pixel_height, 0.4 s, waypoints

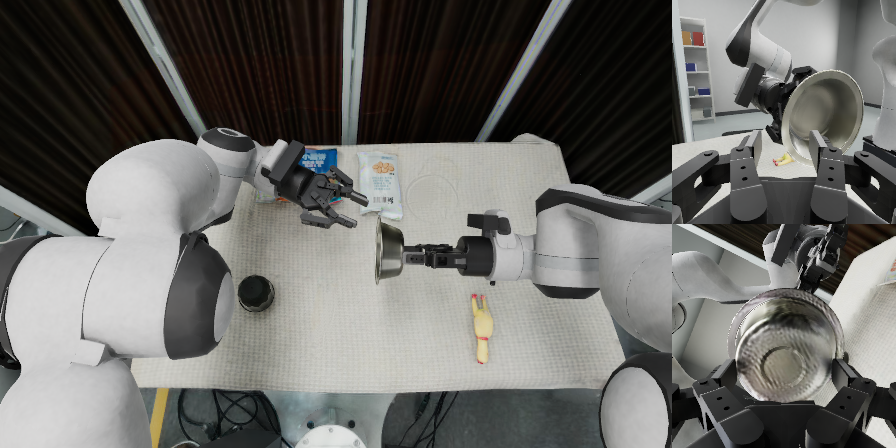R 130 674 240, -100 2 3, 4 89 46, 83. L 42 674 330, 89 0 -46, -46 1 -89, 43. Camera 882, 1 91 41, 100 -1 0

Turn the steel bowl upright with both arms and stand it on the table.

R402255202497497501468 L355211203499501501499
